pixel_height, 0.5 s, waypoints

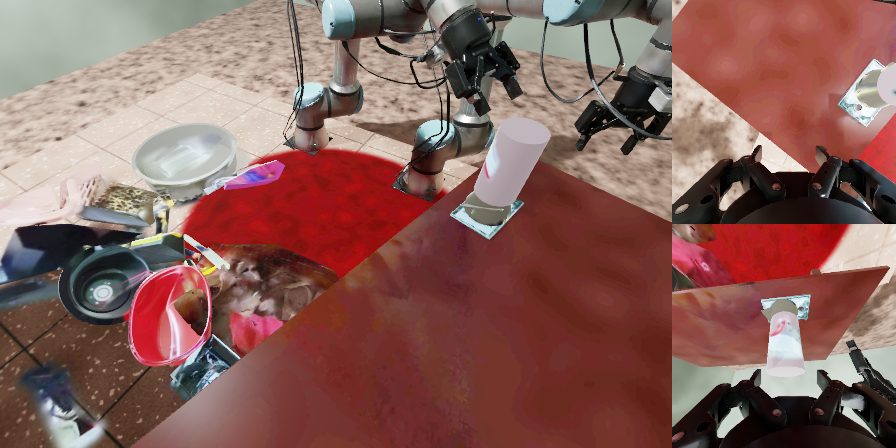R 301 307 557, 48 59 -64, 81 -2 59, 88. L 572 431 593, 1 100 1, -99 1 15, 87. Camera 822, 0 75 66, 100 0 0

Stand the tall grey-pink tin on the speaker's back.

R494092531500500500500 L601151391500500500501
